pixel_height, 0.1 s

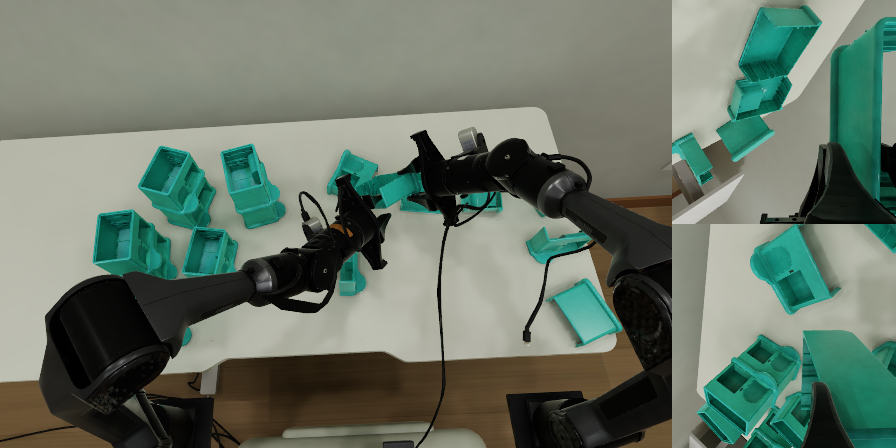R 108 655 366, -55 77 34, 37 58 -73, 42. L 49 653 316, 52 52 67, -36 -58 73, 29. Camera 852, -4 91 40, 100 4 0

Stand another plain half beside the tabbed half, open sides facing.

R411183197500500500458 L381205191500500500500
